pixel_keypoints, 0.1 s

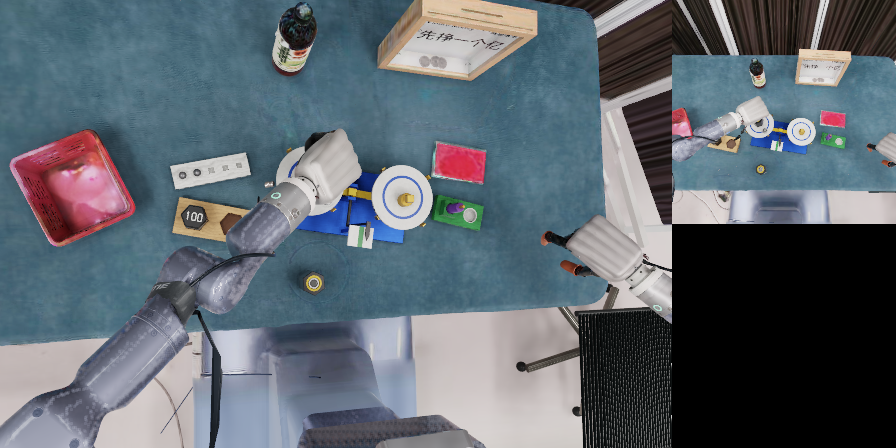R 417 56 874, -41 23 88, -69 -71 -14, 48, tips -15 90 129, -26 136 140, -29 76 89, -43 78 74, -58 79 61. L -34 -84 760, -25 5 97, 83 -50 24, 15, tips 4 98 115, 25 112 140, 23 80 76, 40 82 68, 57 81 60. Camera 894, 25 -5 -97

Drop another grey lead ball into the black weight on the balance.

R778525500730563500706523499t500501499i500500500 L499402481492414486470433482t500499501i500501501
